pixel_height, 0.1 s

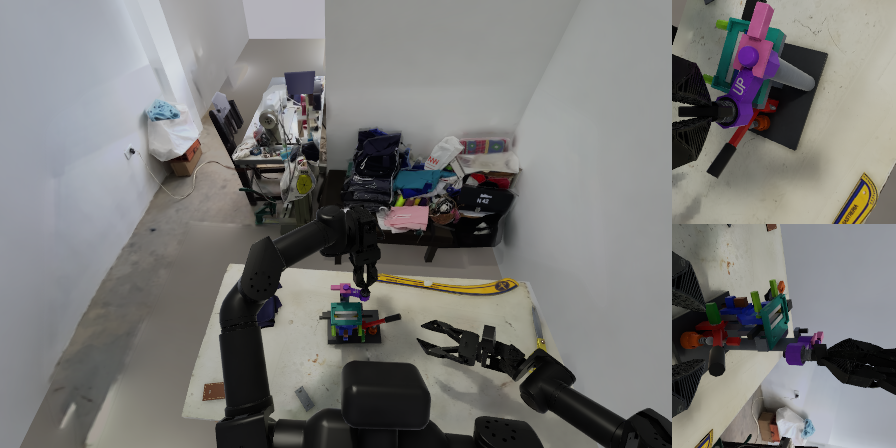R 275 1014 392, -87 28 42, 44 1 90, 44. L 104 931 510, 10 96 -27, 94 0 35, 10. Camera 1182, 1 77 63, 100 -1 0

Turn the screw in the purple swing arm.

R421333168 L366286251500500500540
